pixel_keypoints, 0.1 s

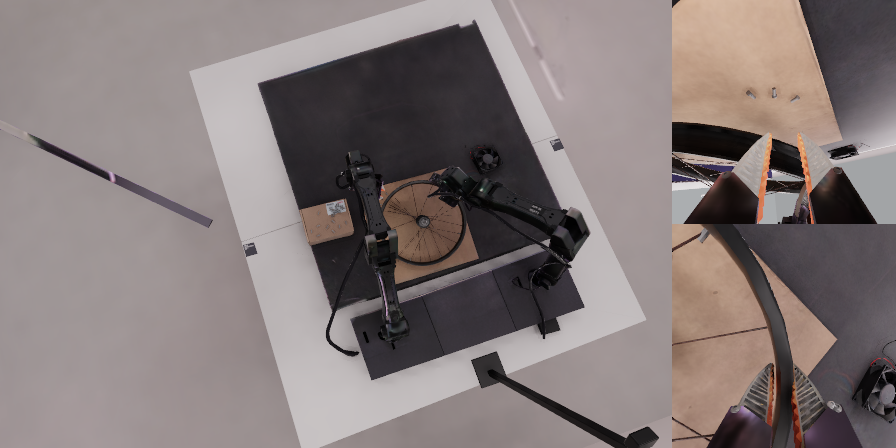R 391 -130 1243, -13 -20 97, 51 -85 -10, 14. L 167 -114 1276, 53 14 83, 20 -98 4, 22. Camera 1303, 0 -19 -98

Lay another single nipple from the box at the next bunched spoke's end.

R623452499605450499609442500 L531434442547428447543451455
